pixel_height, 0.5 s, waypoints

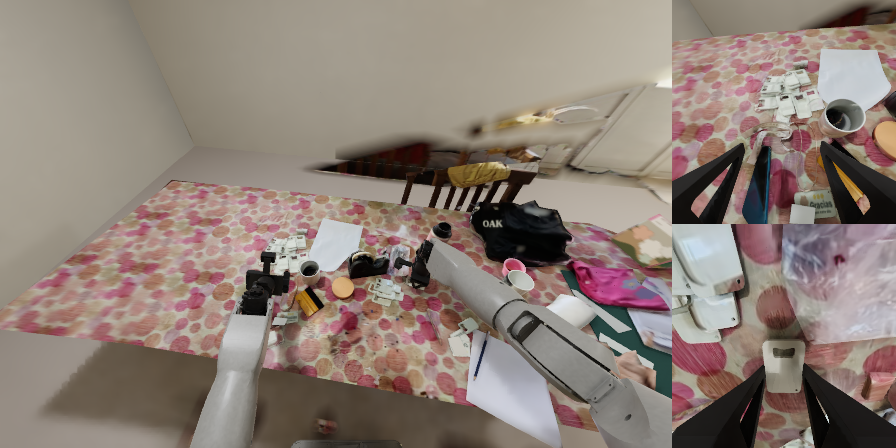R 337 869 500, -1 100 -1, 37 1 93, 42. L -217 722 442, -5 61 79, 99 12 -2, 89. Base. Camera 882, 1 72 69, 100 -1 0

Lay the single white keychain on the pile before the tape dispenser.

R413279047502493500495 B500500500
